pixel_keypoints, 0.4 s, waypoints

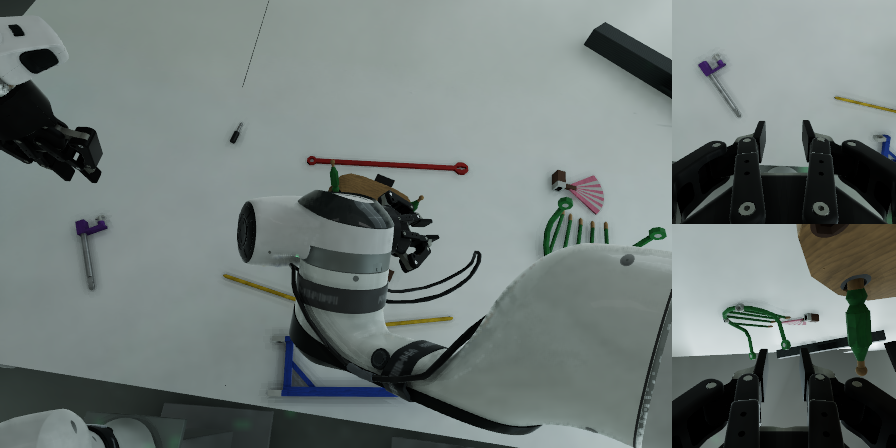R 159 12 631, 76 2 65, -27 -90 34, 28. L -375 -75 531, -1 45 89, 100 9 -3, 38. Camera 756, 1 -45 -89

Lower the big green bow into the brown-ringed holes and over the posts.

R617514477644565494645520492 L182336500263426500228421500
